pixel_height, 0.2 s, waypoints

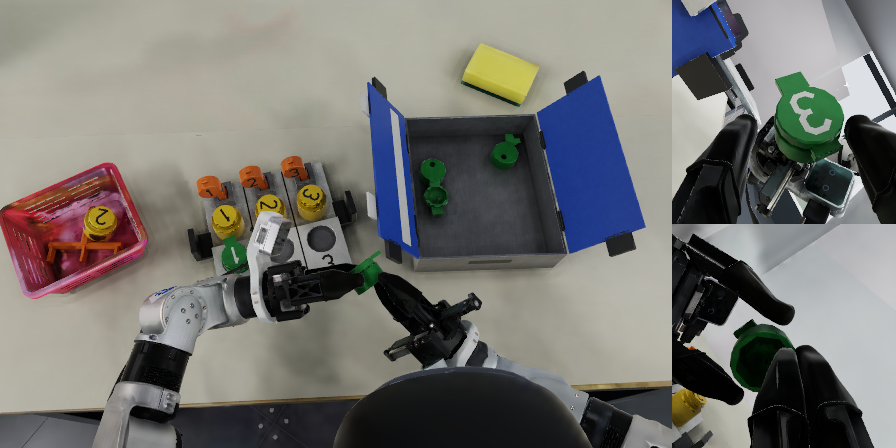R 50 529 174, -70 -44 56, 59 -79 12, 4. L 21 542 186, 95 -28 10, -21 -88 -43, 47. Camera 682, 0 91 41, 100 0 0

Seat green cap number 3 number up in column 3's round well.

R384282153500500500496 L359274144500500499500
